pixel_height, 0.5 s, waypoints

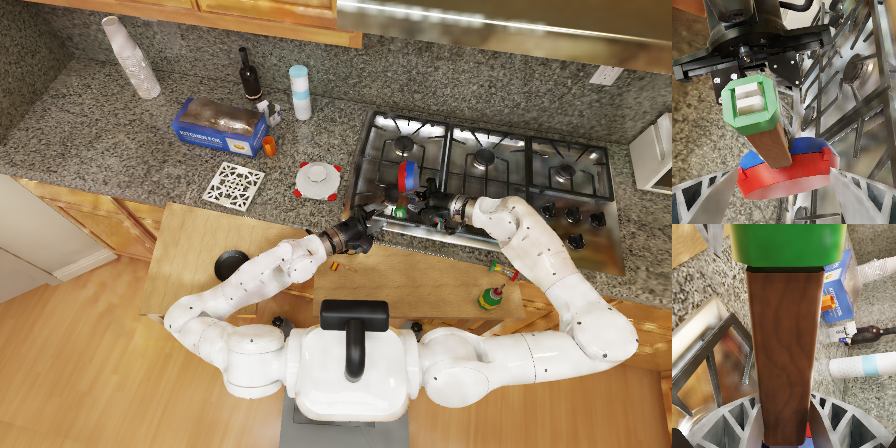R 197 929 585, -74 46 48, -20 -84 50, 22. L 125 919 524, 83 17 54, 3 94 -35, 52. Camera 1102, -1 88 47, 100 1 0

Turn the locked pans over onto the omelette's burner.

R410198178501500507478 L389212199490498492499
